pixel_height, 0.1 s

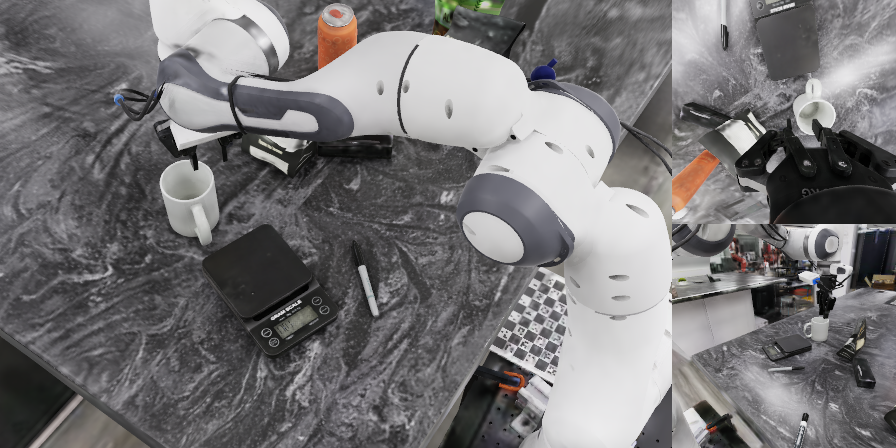R -184 1047 855, -2 100 -1, -92 -2 -39, 40. Camera 1186, 0 82 57, 100 0 0

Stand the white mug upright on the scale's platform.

R206157132500502498501
